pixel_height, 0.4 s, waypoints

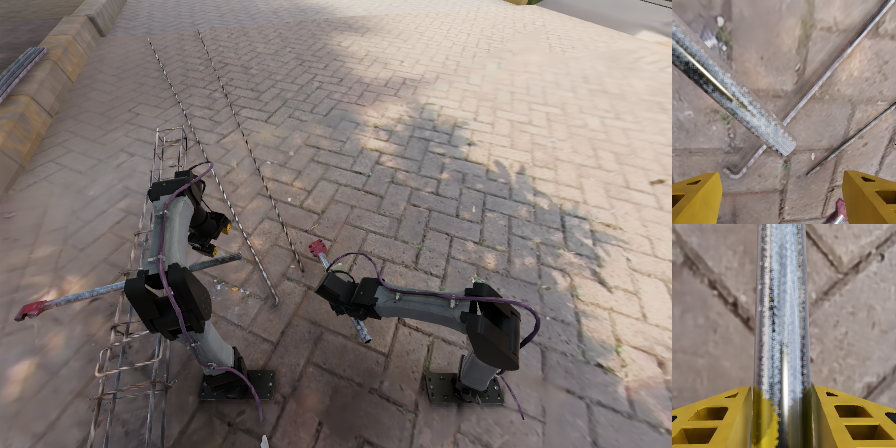R 23 770 343, -14 84 52, 90 -11 43, 26. L -343 644 454, 5 99 16, 29 -17 94, 57. Camera 853, 0 78 63, 100 0 0

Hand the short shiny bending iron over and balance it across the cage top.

R326286114506483507474 L236240223506517498501
